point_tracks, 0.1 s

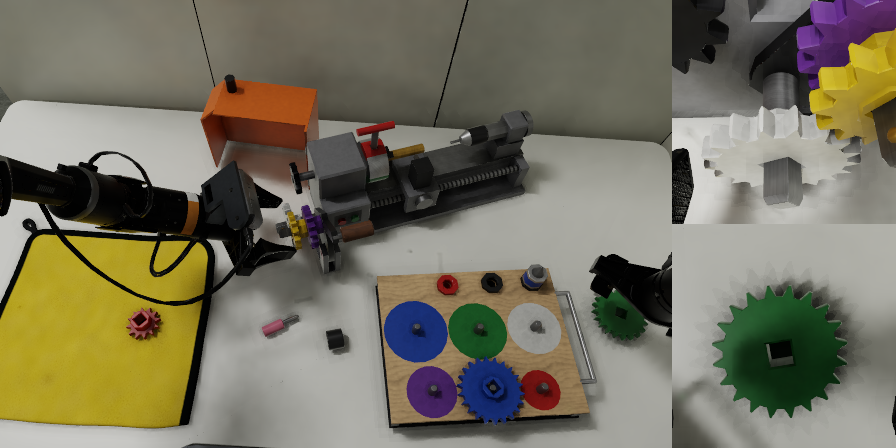R 396 109 673, 14 31 94, 82 50 -29, 92. L -81 3 745, 80 11 59, 27 80 -53, 84. Camera 708, 0 -51 -86
0: (682.8, 290.4, 0.560)
1: (596.8, 284.8, 0.689)
2: (680.8, 331.3, 0.656)
10: (200.9, 216.7, 0.675)
11: (288.0, 256.2, 0.718)
12: (272.5, 198.6, 0.773)

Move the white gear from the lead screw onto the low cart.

0: (682.8, 290.3, 0.560)
1: (596.4, 284.5, 0.689)
2: (681.3, 331.5, 0.656)
10: (207.9, 216.2, 0.683)
11: (293.3, 254.8, 0.728)
12: (276.9, 197.7, 0.782)
